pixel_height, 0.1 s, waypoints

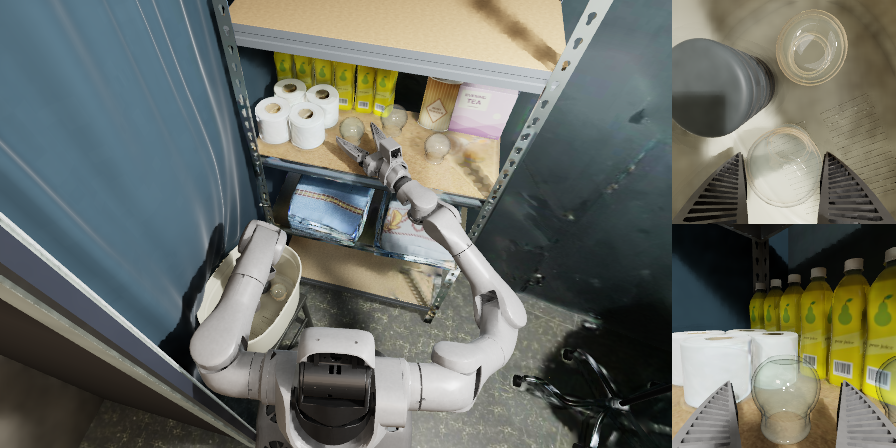R 66 861 924, -50 4 86, 86 0 50, 112. L -329 1470 635, -20 98 2, 60 14 -79, 87. Camera 1538, 1 83 56, 100 -1 0

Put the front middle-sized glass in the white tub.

R355132680500500500501 L249301066499498501495
